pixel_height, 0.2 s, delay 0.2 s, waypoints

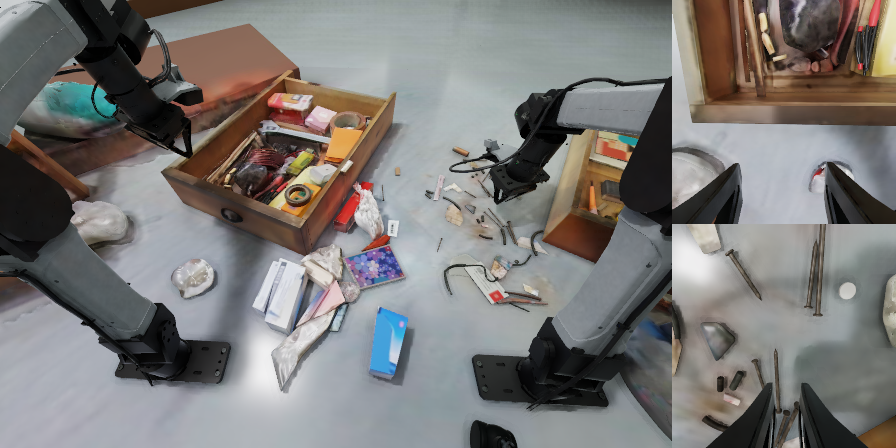R 379 506 446, 1 100 8, 97 -4 26, 17. L -330 328 446, 0 98 20, 89 9 -44, 52. Camera 557, -3 80 60, 100 4 0

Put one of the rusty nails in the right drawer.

R496209017491496501499 L176147228500500500500
